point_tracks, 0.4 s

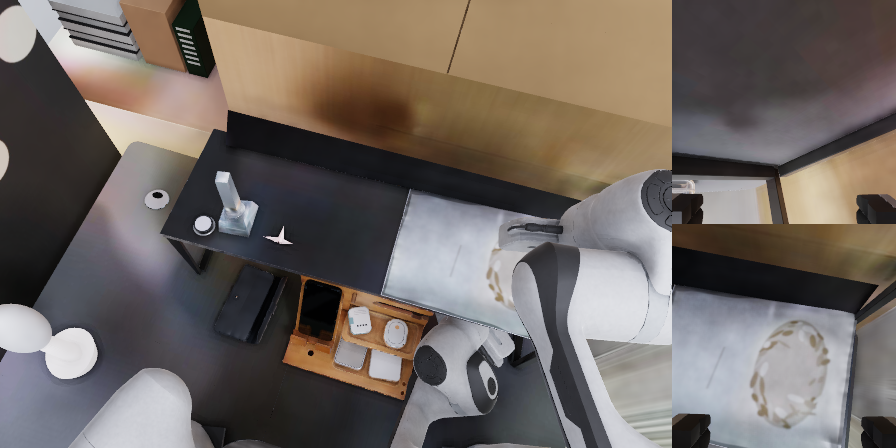R 334 37 763, 1 21 98, 100 9 -3, 78. L 337 173 1109, 60 -29 74, -56 -82 13, 78. Camera 1133, 1 -43 -90
0: (595.0, 233.5, 0.646)
1: (523.7, 245.6, 0.765)
2: (588.6, 251.6, 0.762)
10: (466.6, 326.5, 1.020)
11: (475.6, 283.9, 1.116)
12: (502.2, 321.2, 1.103)

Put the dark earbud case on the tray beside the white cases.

0: (595.0, 233.5, 0.646)
1: (523.6, 245.6, 0.765)
2: (588.7, 251.7, 0.762)
10: (467.1, 325.0, 1.027)
11: (475.9, 282.2, 1.121)
12: (502.1, 319.3, 1.110)
